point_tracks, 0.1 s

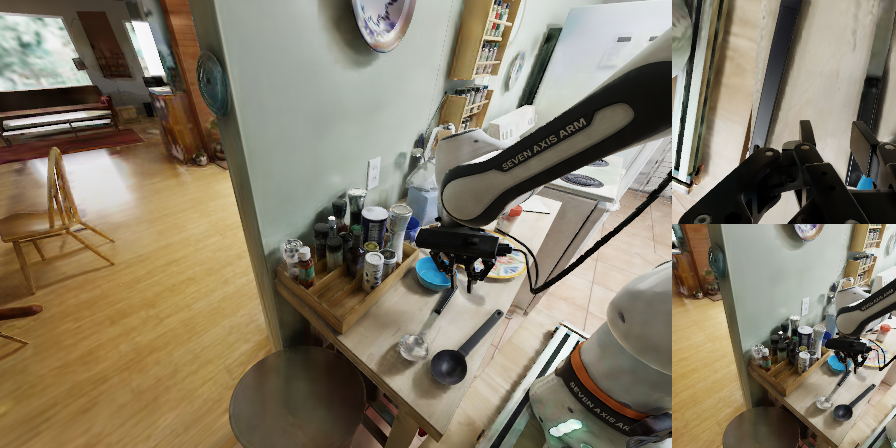R 298 144 596, 21 90 37, -75 -10 65, 31. Camera 568, 0 -82 -57
0: (460.6, 240.2, 0.551)
1: (473.8, 287.7, 0.579)
2: (450.4, 282.1, 0.613)

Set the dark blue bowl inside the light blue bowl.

0: (464.8, 215.6, 0.597)
1: (472.5, 256.6, 0.645)
2: (450.3, 255.2, 0.664)
